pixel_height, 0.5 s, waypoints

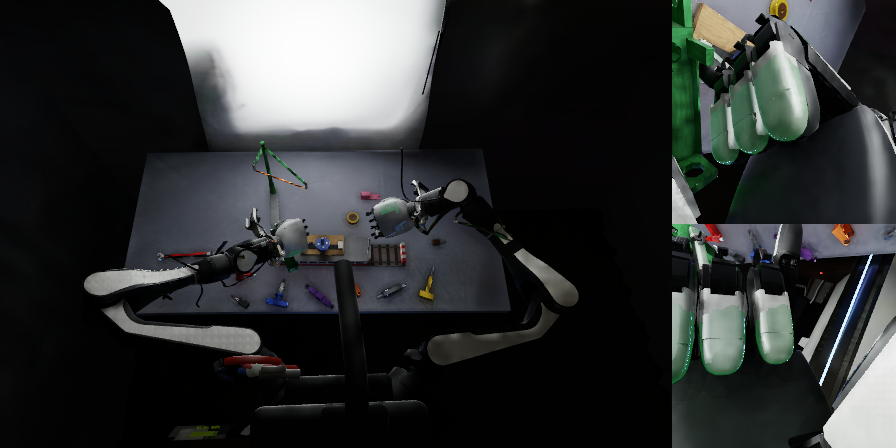R 187 990 514, 18 98 -2, 97 -18 18, 85, tips 25 125 70, 31 14 81, 15 70 -3, 30 67 -19, 44 66 -31. L -132 1063 486, -27 89 37, 89 8 45, 27, tips 8 -100 86, 6 -47 89, 16 -80 19, 36 -79 13, 54 -79 7. Camera 1203, 2 89 46, 100 -2 0

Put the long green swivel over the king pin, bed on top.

R395224212500500500505t500499500i500501500 L308240172493556495473
